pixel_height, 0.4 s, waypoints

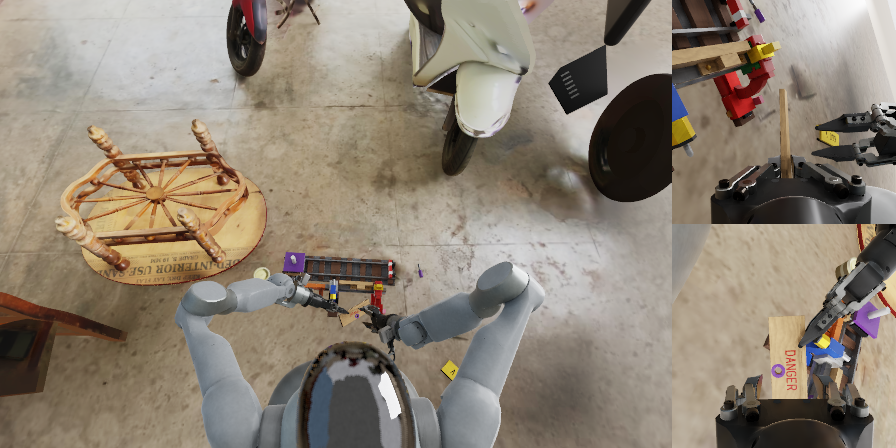R 88 1341 310, -50 80 35, -31 -53 79, 57. L 26 1358 328, 80 57 -17, 48 -79 -39, 11. Camera 1541, -1 88 47, 100 1 0

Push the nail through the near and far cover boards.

R389295183463528514501 L346303186543531501489
